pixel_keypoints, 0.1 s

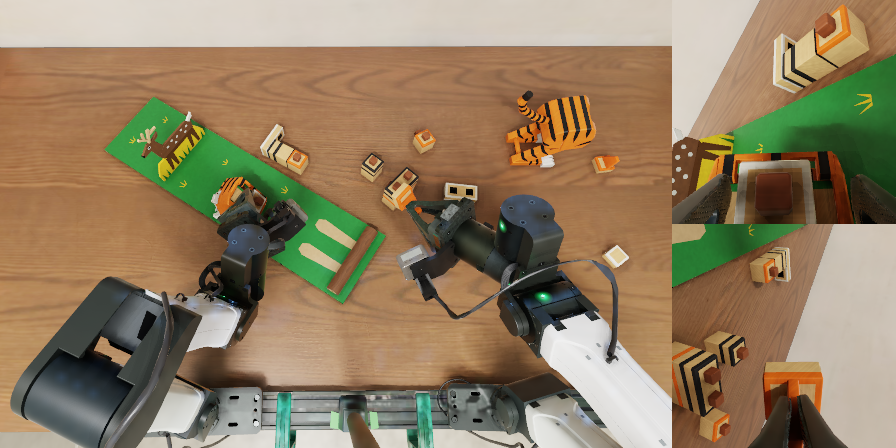R 121 -24 644, -65 -46 60, -33 -54 -77, 5. L -143 -35 759, -4 -73 68, 56 55 62, 59. Camera 784, 0 -33 -95

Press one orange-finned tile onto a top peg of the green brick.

R644535500579483497576471503 L415545501434486502402448495
